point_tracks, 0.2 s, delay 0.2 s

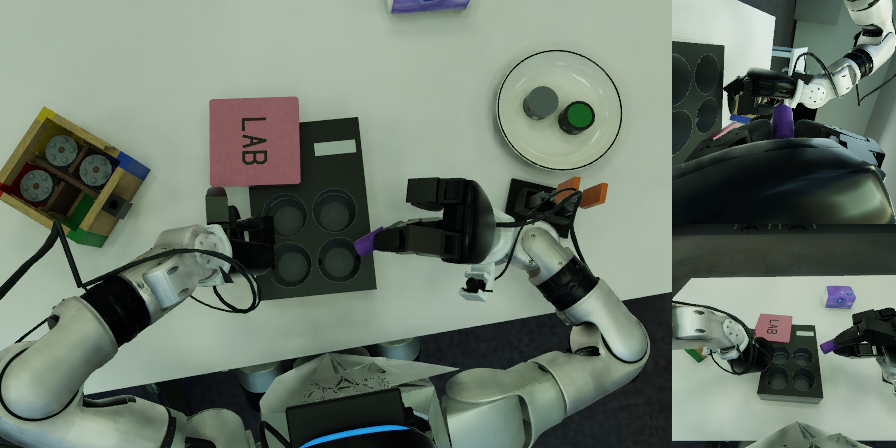R 48 14 575, -97 17 19, -19 5 -98, 17, tips -28 74 127, -27 99 122, -56 44 53. L -148 -28 698, -23 -81 55, 15 53 84, 35, tips 25 61 122, 30 108 124, 53 41 49. Camera 780, 0 -12 -99
0: (493.7, 217.8, 0.552)
1: (381.8, 235.3, 0.593)
2: (378.2, 237.8, 0.557)
3: (-0.028, 0.074, 0.127)
4: (-0.027, 0.099, 0.122)
5: (-0.056, 0.044, 0.053)
10: (234.6, 281.5, 0.632)
11: (230.1, 214.0, 0.721)
12: (216.5, 190.3, 0.675)
13: (0.025, 0.061, 0.122)
14: (0.030, 0.108, 0.124)
15: (0.053, 0.041, 0.049)

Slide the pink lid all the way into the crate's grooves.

0: (493.7, 217.8, 0.552)
1: (381.2, 235.7, 0.587)
2: (378.9, 237.4, 0.563)
4: (-0.028, 0.100, 0.122)
10: (240.5, 274.3, 0.652)
11: (232.3, 210.3, 0.741)
12: (218.3, 184.7, 0.689)
13: (0.025, 0.062, 0.122)
